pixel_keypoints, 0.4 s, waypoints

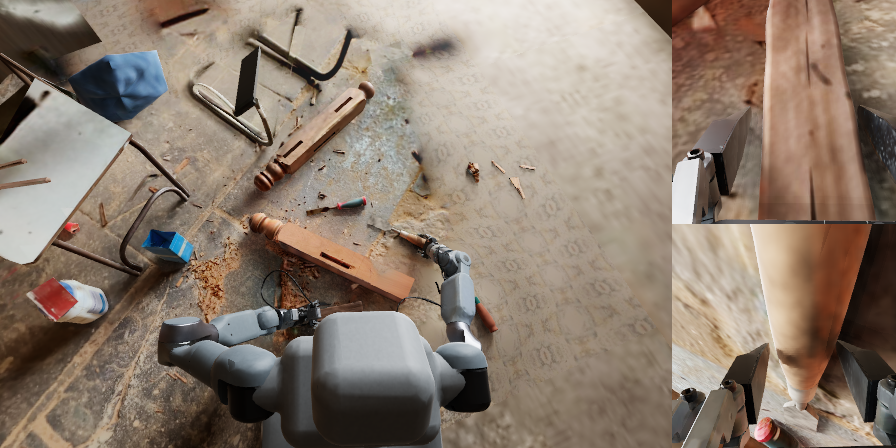R 353 72 1552, -28 -25 93, -39 91 13, 46. L -22 364 1448, 78 6 62, 19 93 -33, 68. Camera 1506, 0 -35 -94

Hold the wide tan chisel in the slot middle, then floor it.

R600537465588509467580539469 L469638477497652477492615481
